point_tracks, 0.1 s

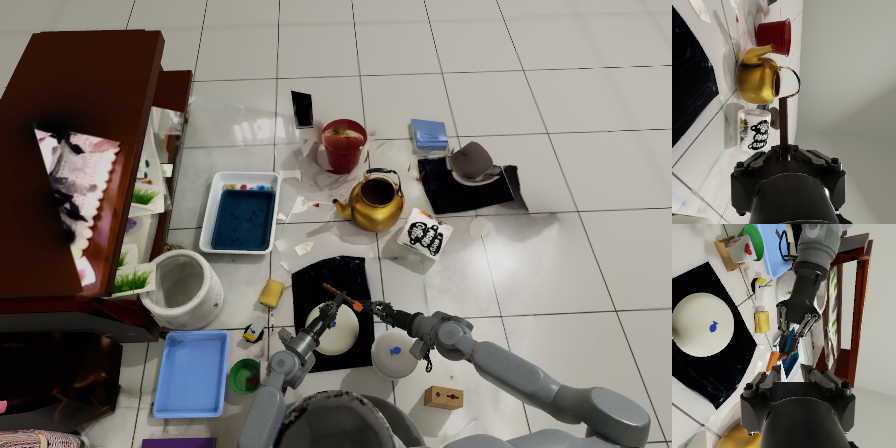R 81 240 1222, -73 -18 65, -46 -58 -67, 30. L 26 223 1291, 57 -59 56, 1 -68 -73, 12. Camera 1542, 0 -48 -88
0: (396.4, 317.5, 1.144)
1: (366.5, 307.9, 1.239)
2: (359.7, 300.4, 1.206)
10: (321.6, 322.2, 1.223)
11: (344.2, 291.7, 1.279)
12: (343.9, 297.3, 1.303)

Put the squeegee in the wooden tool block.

0: (402.0, 321.8, 1.159)
1: (369.6, 311.0, 1.247)
2: (365.0, 302.5, 1.213)
10: (321.3, 322.5, 1.224)
11: (343.6, 292.8, 1.285)
12: (344.0, 296.7, 1.298)
